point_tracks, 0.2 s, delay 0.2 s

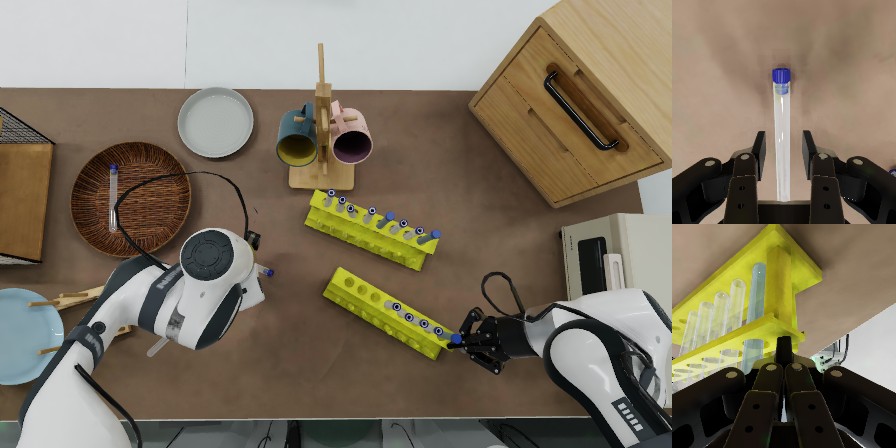R 242 248 769, -64 34 69, 34 93 -15, 0. L -201 91 847, -8 14 99, -39 91 -16, 34. Camera 897, 2 -16 -99
0: (509.9, 336.8, 0.687)
1: (452.0, 339.9, 0.771)
2: (455.8, 349.6, 0.768)
10: (237.5, 262.1, 0.728)
11: (241.7, 275.4, 0.842)
12: (252.1, 253.2, 0.851)

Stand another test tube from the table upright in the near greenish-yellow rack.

0: (507.8, 339.2, 0.697)
1: (451.3, 342.2, 0.782)
2: (455.0, 351.6, 0.779)
10: (241.5, 262.1, 0.759)
11: (245.3, 274.8, 0.873)
12: (255.1, 253.6, 0.882)
